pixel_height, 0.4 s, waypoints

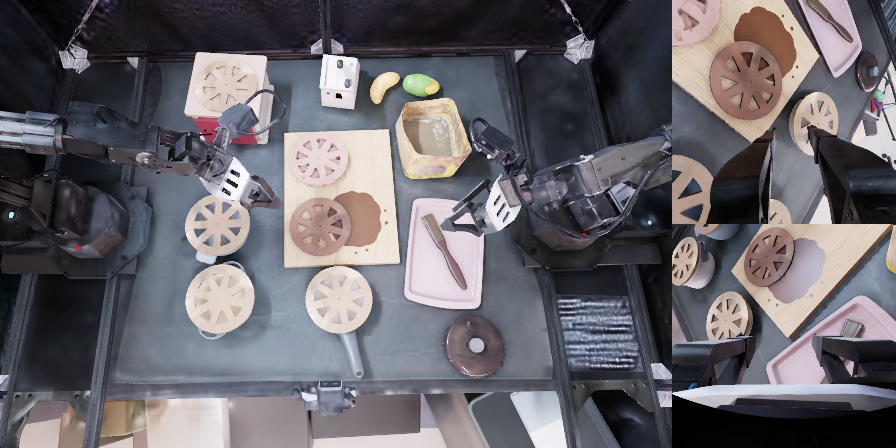R 195 713 249, -69 73 1, 55 51 66, 48. L -112 695 272, 67 74 -5, 60 -59 -55, 25. Camera 874, 0 95 32, 100 1 0

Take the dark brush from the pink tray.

R453231117518537469499 L285206147471472535499
